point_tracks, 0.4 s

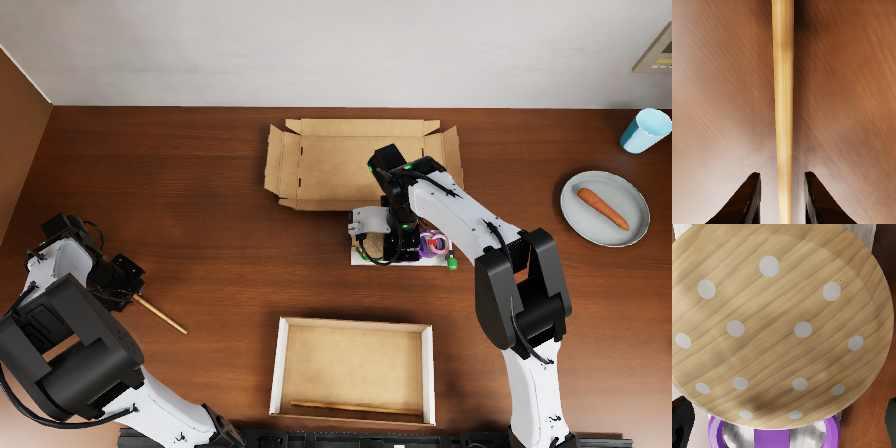R 124 30 905, 0 40 91, 0 -91 40, 94. L -406 143 868, 1 41 91, 55 -77 34, 22. Camera 868, -1 -42 -91
0: (403.8, 213.9, 0.796)
1: (397.3, 264.6, 0.882)
2: (394.1, 213.6, 0.928)
10: (103.3, 277.9, 0.758)
11: (140.4, 287.0, 0.875)
12: (125.5, 304.3, 0.861)

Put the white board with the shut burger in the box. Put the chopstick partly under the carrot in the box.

0: (401.9, 221.9, 0.812)
1: (396.6, 272.0, 0.896)
2: (393.8, 221.7, 0.945)
10: (111.6, 281.4, 0.768)
11: (148.2, 292.0, 0.884)
12: (132.9, 309.6, 0.868)
